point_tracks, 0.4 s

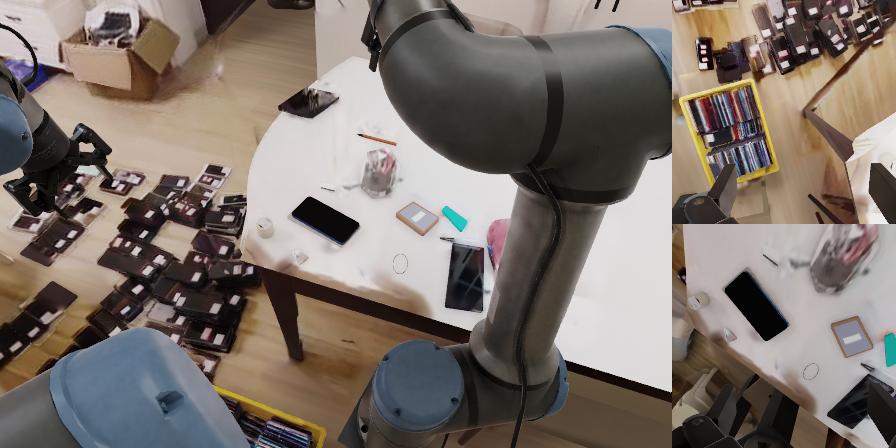R 111 -292 829, -17 78 60, 93 -7 35, 88. L -412 -47 713, 3 50 87, 56 -73 40, 87. Camera 818, -1 -62 -78
0: (410.7, 4.6, 0.756)
1: (368.5, 71.0, 0.810)
2: (418.1, 73.8, 0.847)
10: (41.6, 149.1, 0.609)
11: (111.7, 173.9, 0.734)
12: (61.0, 219.3, 0.692)

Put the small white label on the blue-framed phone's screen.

0: (333.1, 64.3, 0.837)
1: (307.3, 125.2, 0.895)
2: (351.7, 115.8, 0.937)
10: (41.9, 149.2, 0.609)
11: (112.1, 173.8, 0.734)
12: (61.1, 219.6, 0.692)
